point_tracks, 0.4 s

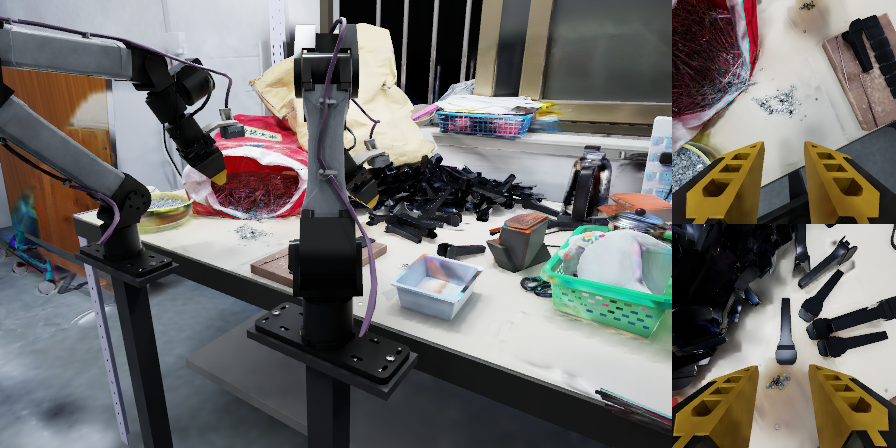R 68 -57 992, 53 69 50, 43 29 -86, 46. L -241 -97 873, 44 74 51, 49 28 -83, 35. Camera 337, 0 -94 -33
0: (338.2, 159.9, 0.933)
1: (358.7, 196.2, 1.020)
2: (372.7, 203.0, 0.964)
10: (181.2, 125.8, 0.812)
11: (221.3, 179.0, 0.850)
12: (214.2, 174.0, 0.896)

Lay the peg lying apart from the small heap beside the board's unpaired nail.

0: (345.1, 168.5, 0.946)
1: (364.6, 202.8, 1.035)
2: (378.3, 210.7, 0.979)
10: (181.2, 125.9, 0.813)
11: (221.3, 179.1, 0.850)
12: (214.1, 174.0, 0.897)
